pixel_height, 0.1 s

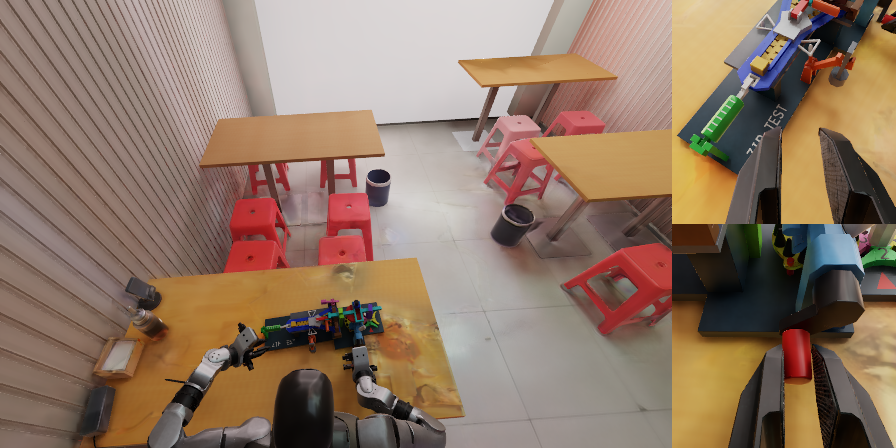R 34 1049 338, -14 52 84, 99 1 16, 13. L -251 920 324, 62 61 48, 62 0 -79, 19. Camera 1085, -2 74 67, 100 3 0

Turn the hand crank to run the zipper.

R356353032498501499519 L266344165500500500499
